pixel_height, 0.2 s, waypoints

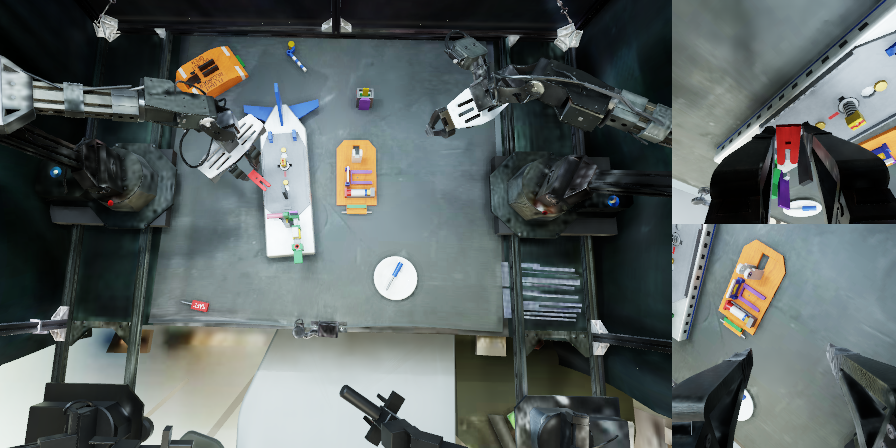R 206 755 335, -47 88 7, 79 38 49, 59. L -186 858 271, 13 98 -15, 65 3 76, 20. Camera 963, 0 98 18, 100 0 0

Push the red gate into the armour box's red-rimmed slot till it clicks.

R430116185481532504495 L273141121502474498480
